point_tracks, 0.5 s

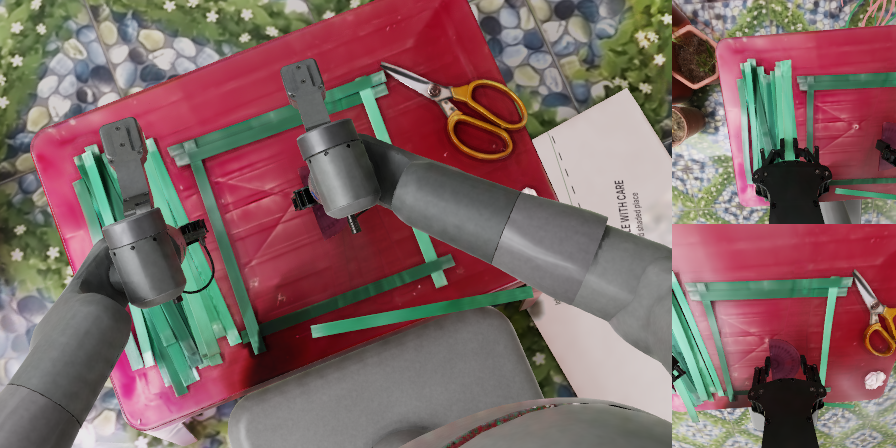R -8 -41 1139, -5 4 100, 93 -35 6, 55. L -205 16 1126, -9 -7 99, 94 -35 6, 15. Camera 1179, 0 -17 -98
0: (334.0, 183.2, 1.019)
1: (301.8, 202.0, 1.137)
2: (357.6, 181.1, 1.141)
10: (161.9, 246.8, 1.007)
11: (184.9, 232.3, 1.127)
12: (158.3, 242.1, 1.125)

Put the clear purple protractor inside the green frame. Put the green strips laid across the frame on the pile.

0: (277.5, 180.6, 1.030)
1: (252.8, 198.3, 1.148)
2: (305.5, 179.7, 1.152)
10: (125.1, 263.1, 1.025)
11: (145.3, 249.6, 1.145)
12: (130.3, 255.4, 1.143)
